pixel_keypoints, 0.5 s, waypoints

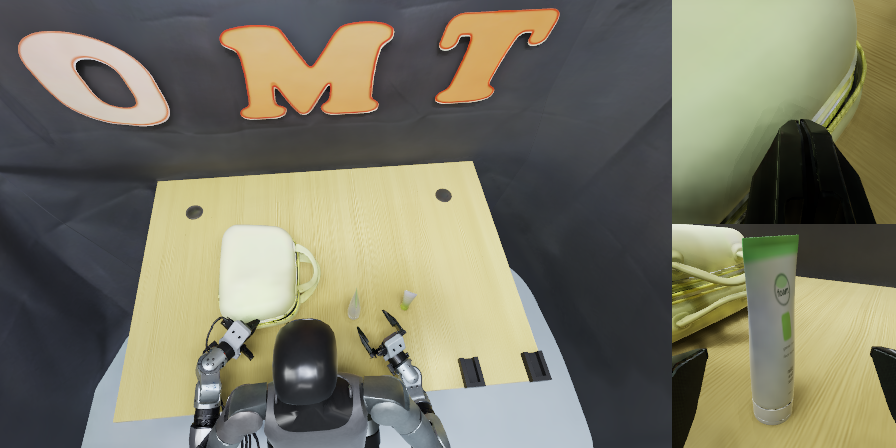R 102 273 1065, -54 -75 38, 84 -46 28, 81. L -219 272 1043, 53 -43 73, 75 64 -17, 0. Camera 1156, 1 -51 -86

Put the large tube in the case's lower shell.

R557710521516669525548639527 L389691500
